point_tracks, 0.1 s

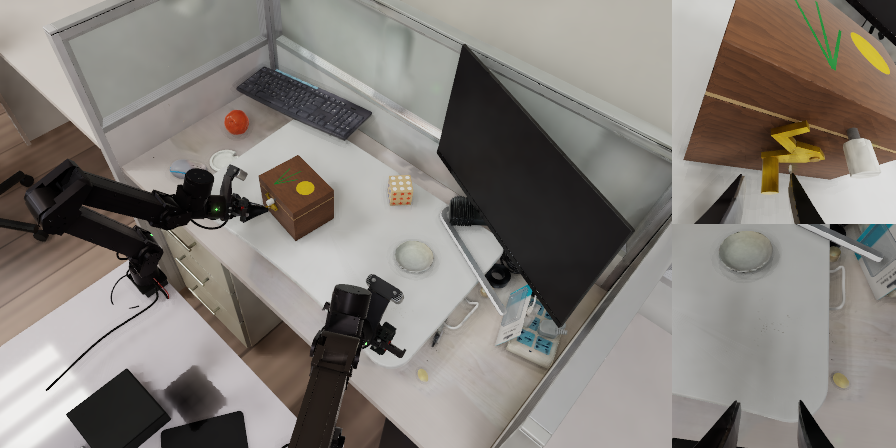R 81 192 1027, 42 -1 91, 80 49 -36, 36. L -187 -37 1307, 85 1 52, 51 20 -84, 29. Camera 1063, 0 -61 -79
0: (353.7, 334.9, 0.918)
1: (365.7, 314.4, 1.037)
2: (389.3, 330.3, 1.017)
10: (214.2, 207.8, 1.244)
11: (265.0, 210.9, 1.286)
12: (257.3, 207.4, 1.327)

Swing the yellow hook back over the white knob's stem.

0: (353.7, 334.9, 0.918)
1: (365.8, 314.5, 1.037)
2: (389.3, 330.4, 1.017)
10: (216.8, 207.2, 1.246)
11: (267.6, 209.9, 1.288)
12: (259.8, 206.4, 1.329)
